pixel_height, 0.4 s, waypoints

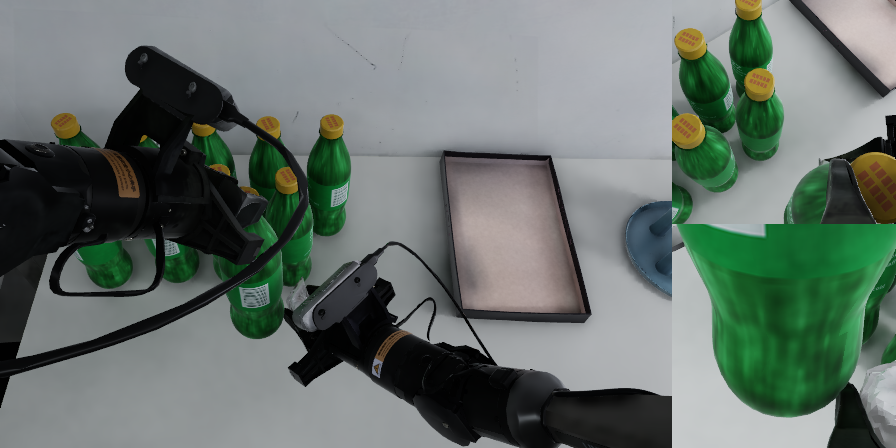R -9 590 285, -64 49 60, 68 0 73, 33. L -62 375 276, 47 71 52, 77 -5 -63, 27. Camera 721, 4 83 56, 100 -5 0

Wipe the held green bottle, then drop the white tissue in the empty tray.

R372244100474536480494 L354189288503513501473
